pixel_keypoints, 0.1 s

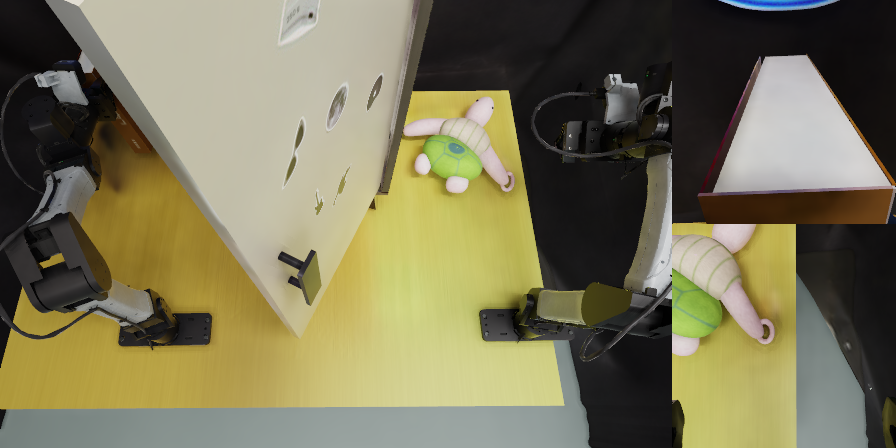R 456 -146 816, -2 -12 99, 100 -1 2, 98. L -494 -302 924, 4 -89 46, 100 1 -6, 37. Camera 1014, -1 -37 -93

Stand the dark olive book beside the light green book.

R792375500715381500781381500 L239344466261269461250269458
